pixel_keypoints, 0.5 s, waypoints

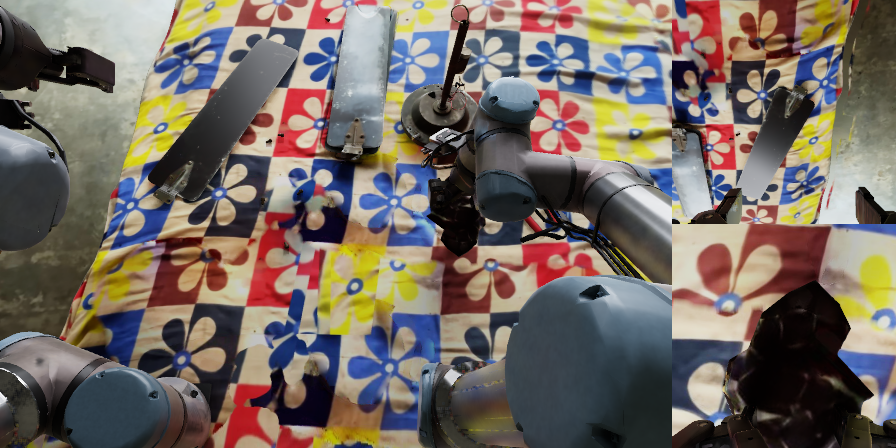R 236 -33 914, -2 45 89, -100 7 -6, 58. L -332 -179 584, 1 -5 100, -100 -4 1, 88. Camera 873, 2 -45 -89

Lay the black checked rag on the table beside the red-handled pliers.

R678477547665523536647515546
